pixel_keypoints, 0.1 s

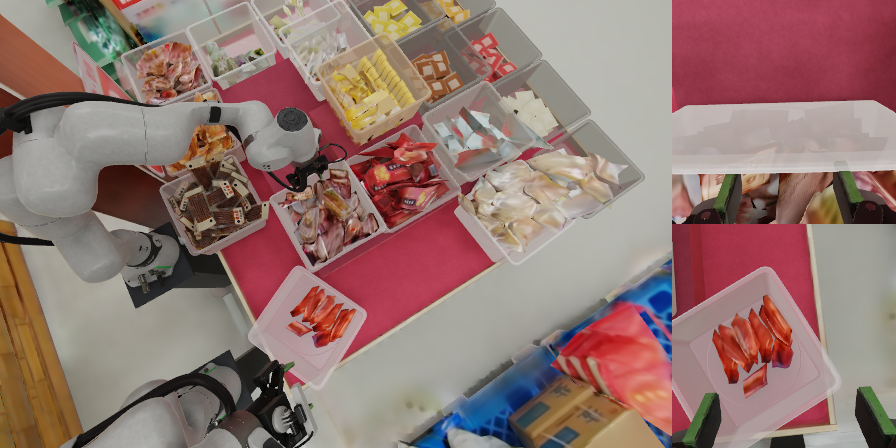R -80 359 643, 42 -2 91, 45 87 -19, 91. L -86 -148 987, 4 27 96, 85 -51 11, 67. Camera 1072, -2 -21 -98

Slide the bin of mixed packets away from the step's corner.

R432759568453685559466756566 L464391521482407518458427519
